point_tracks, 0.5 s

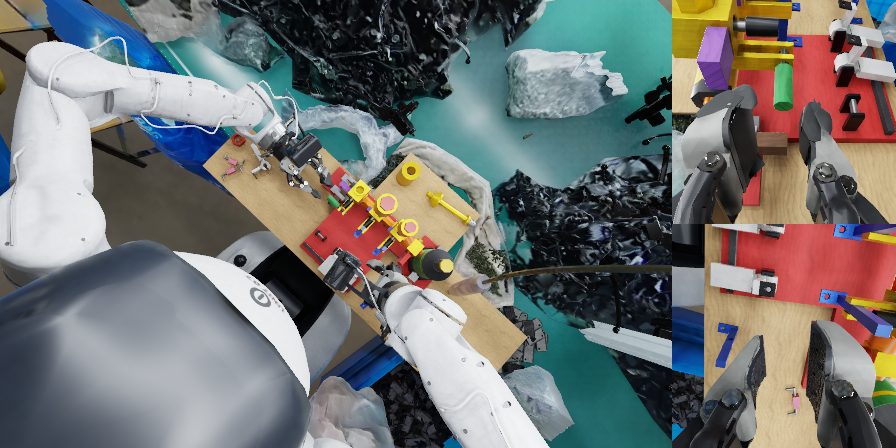R 75 108 753, -25 -19 95, 56 -83 -2, 25. L -30 -80 829, 68 71 18, -70 70 -10, 24. Camera 985, 0 -8 -100
0: (394.8, 296.7, 0.639)
1: (365.5, 283.6, 0.754)
2: (377.4, 266.0, 0.753)
10: (286.5, 151.5, 0.808)
11: (316.3, 196.3, 0.827)
12: (329.7, 183.2, 0.831)

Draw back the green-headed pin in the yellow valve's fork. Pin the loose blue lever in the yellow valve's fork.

0: (402.7, 329.1, 0.678)
1: (368.6, 308.2, 0.786)
2: (382.6, 292.7, 0.788)
10: (286.2, 151.2, 0.808)
11: (315.9, 196.2, 0.827)
12: (329.5, 182.8, 0.831)
